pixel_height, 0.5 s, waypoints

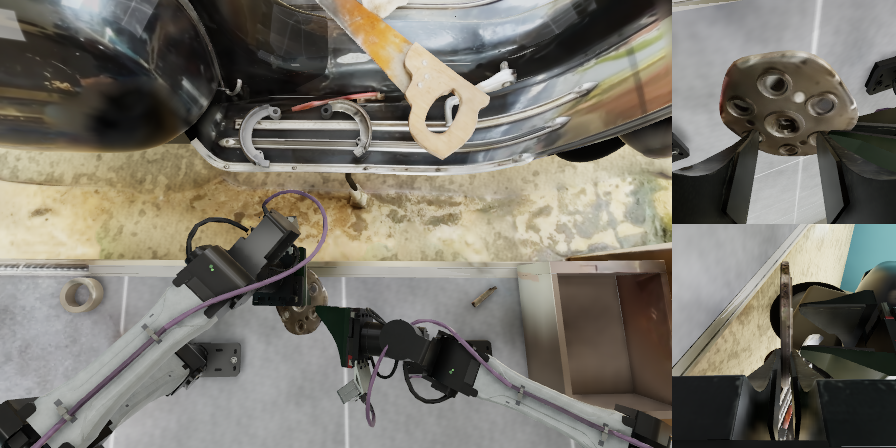R 0 681 -41, -90 43 6, -43 -90 5, 7. L -53 677 -13, 39 92 -4, 92 -39 -1, 48. Camera 824, 4 98 19, 100 -4 0

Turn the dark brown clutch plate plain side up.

R325313146487508486493 L278298169500497502505
